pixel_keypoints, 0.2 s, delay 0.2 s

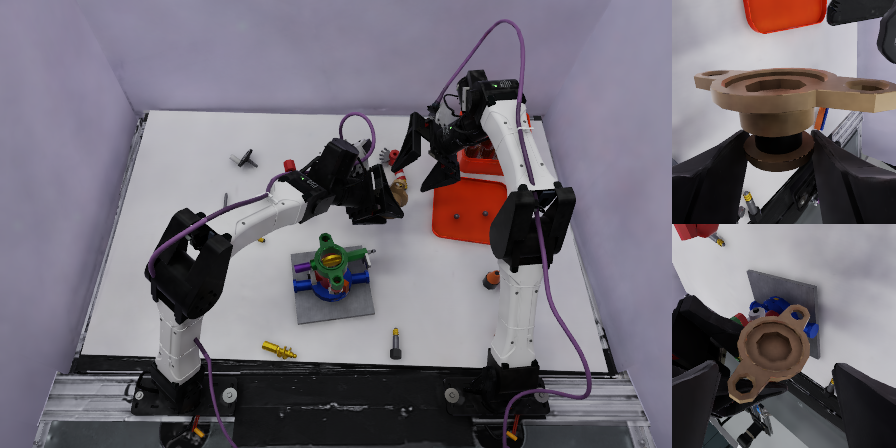R 158 -102 956, -66 35 67, 75 39 54, 81. L 113 -22 953, 76 5 65, 64 -24 -73, 44. Camera 965, 0 -51 -86

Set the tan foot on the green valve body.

R622389500557410498591444502 L510469454559488469552497433
